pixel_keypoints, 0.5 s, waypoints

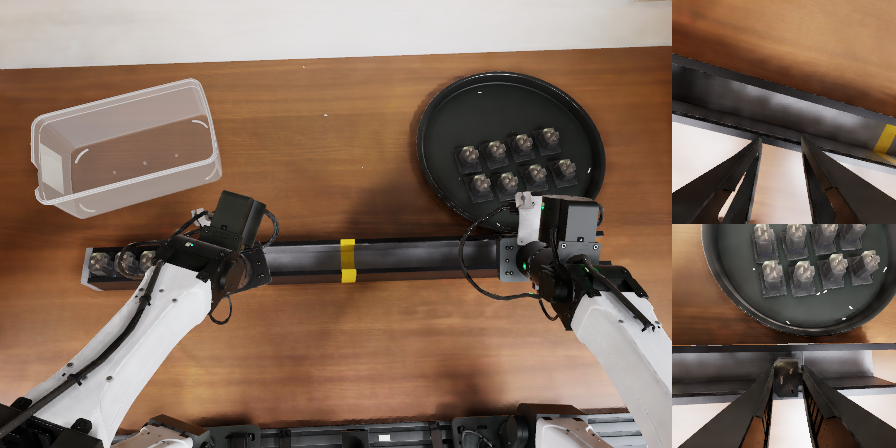R 295 38 746, 5 -14 99, 100 -4 -6, 30. L -158 80 743, -7 12 99, 95 -29 10, 39. Camera 792, -1 -36 -93

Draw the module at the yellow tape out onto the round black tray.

R783549496725523495753520497 L392580514419579511387594509
